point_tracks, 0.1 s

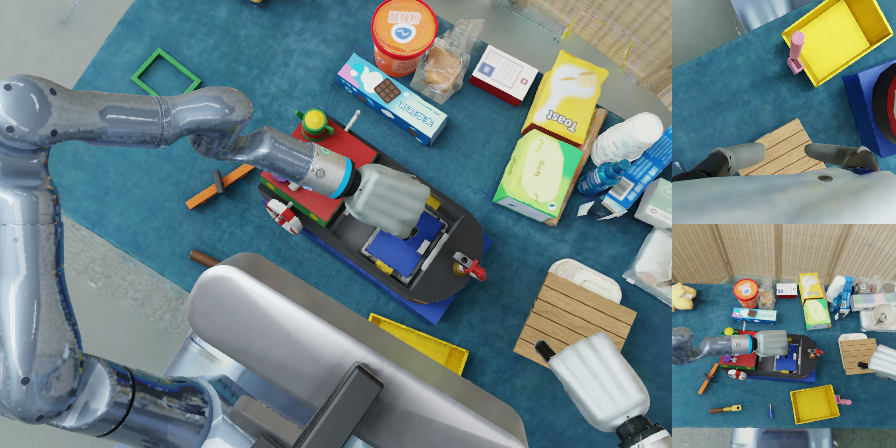R 310 207 820, -15 26 95, -56 -82 14, 35, tips -15 100 119, -28 131 136, -31 81 85, -49 78 81, -63 79 64. L 74 -19 901, -9 24 97, 87 48 -4, 28, tips 17 98 119, 36 124 135, 29 80 71, 47 78 67, 63 84 55. Camera 1083, 0 -17 -99
0: (610.9, 371.2, 0.705)
1: (572.2, 390.4, 0.816)
2: (547.8, 356.6, 0.823)
3: (-0.015, 0.100, 0.119)
4: (-0.028, 0.131, 0.136)
5: (-0.031, 0.081, 0.085)
6: (-0.049, 0.078, 0.081)
7: (-0.063, 0.079, 0.064)
10: (399.7, 188.1, 0.784)
11: (398.1, 219.0, 0.900)
12: (370.6, 203.9, 0.901)
13: (0.017, 0.098, 0.119)
14: (0.036, 0.124, 0.135)
15: (0.029, 0.080, 0.071)
16: (0.047, 0.078, 0.067)
17: (0.063, 0.084, 0.055)

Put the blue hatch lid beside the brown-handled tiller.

0: (610.8, 371.2, 0.705)
1: (573.5, 392.3, 0.815)
2: (546.5, 354.8, 0.824)
10: (406.0, 196.5, 0.801)
11: (405.4, 227.0, 0.916)
12: (375.9, 208.5, 0.919)
13: (0.016, 0.098, 0.118)
14: (0.036, 0.123, 0.134)
